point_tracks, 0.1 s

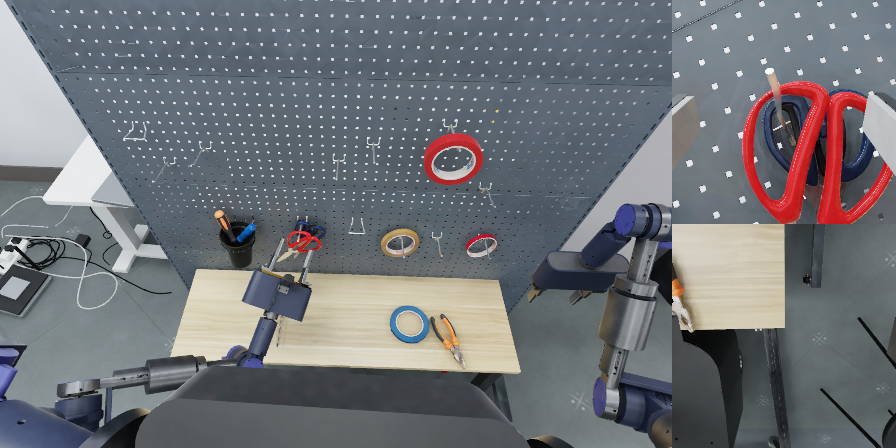R 515 176 911, 2 59 81, 100 4 -5, 90. L -105 65 992, 33 -92 21, 88 38 30, 75. Camera 1092, -1 -63 -78
0: (577.0, 273.3, 0.814)
1: (528.9, 296.9, 0.914)
2: (576.3, 299.0, 0.908)
10: (278.9, 293.5, 0.967)
11: (312.0, 255.5, 1.006)
12: (278.5, 242.3, 0.977)

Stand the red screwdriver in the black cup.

0: (576.1, 272.5, 0.815)
1: (528.1, 296.1, 0.914)
2: (575.5, 298.2, 0.908)
10: (279.5, 295.5, 0.945)
11: (311.5, 256.8, 0.997)
12: (277.1, 244.1, 0.975)
